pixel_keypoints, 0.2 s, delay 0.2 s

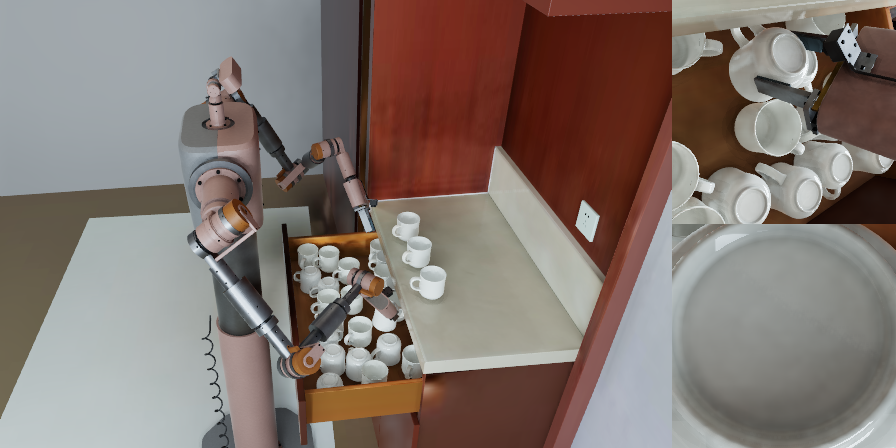R 162 276 1907, 38 44 81, 63 52 -58, 76. L 109 12 1920, 35 93 -7, -16 -1 -99, 78. Camera 1440, 0 -83 -56

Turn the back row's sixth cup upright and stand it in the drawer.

R533602494539612489553629497 L520459500530511500535510500
